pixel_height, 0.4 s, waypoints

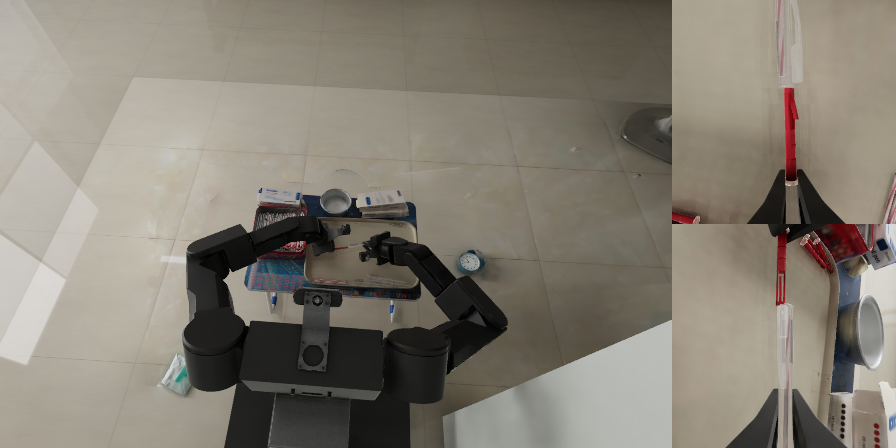R 119 1189 649, -61 61 51, -13 -71 69, 8. L -1 1194 632, 38 92 7, 17 0 -99, 7. Camera 1248, 1 85 52, 100 -1 0

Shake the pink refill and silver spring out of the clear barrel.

R366244056499501500494 L331249055500500500495
